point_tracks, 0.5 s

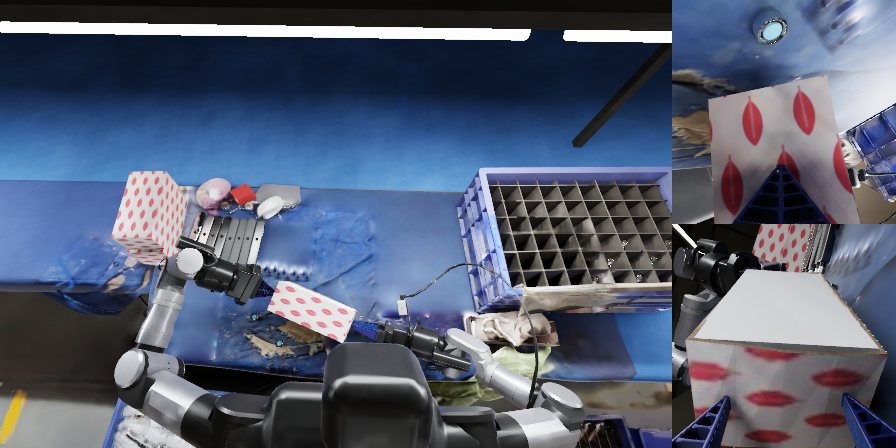R 56 293 1021, -94 -29 17, 14 11 98, 73. L -183 208 1054, 75 36 56, 45 -90 -2, 0. Camera 1132, -1 -44 -90
0: (395.2, 338.2, 1.000)
1: (353.8, 327.1, 0.975)
2: (356.7, 321.5, 1.066)
10: (239.3, 282.5, 0.986)
11: (276.6, 290.0, 1.053)
12: (273.7, 295.9, 1.054)

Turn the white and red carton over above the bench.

0: (392.8, 338.9, 1.008)
1: (355.4, 317.6, 0.991)
2: (352.6, 327.9, 1.067)
10: (242.4, 282.6, 0.995)
11: (278.5, 290.6, 1.064)
12: (277.6, 296.9, 1.054)
